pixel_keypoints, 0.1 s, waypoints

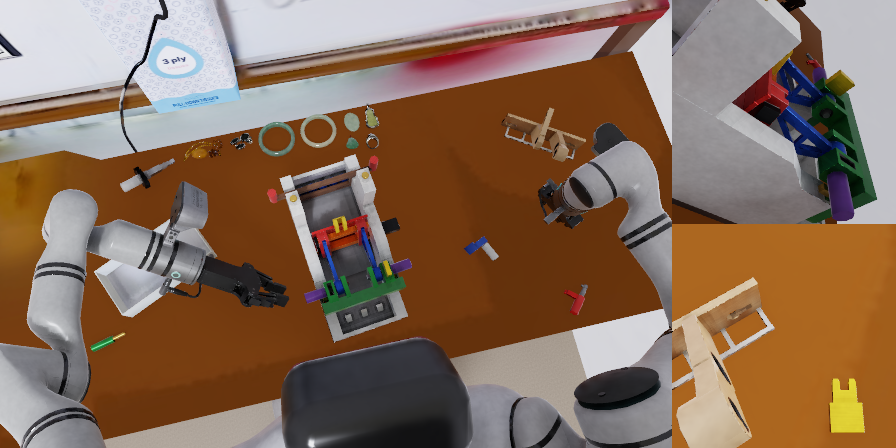R 408 -27 979, 20 10 97, 61 77 -20, 36. L -95 113 843, 83 35 42, 23 47 -85, 24. Camera 975, 0 -25 -97

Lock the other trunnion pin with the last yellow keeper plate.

R746450511719445511741483510 L372568500444616500440591500
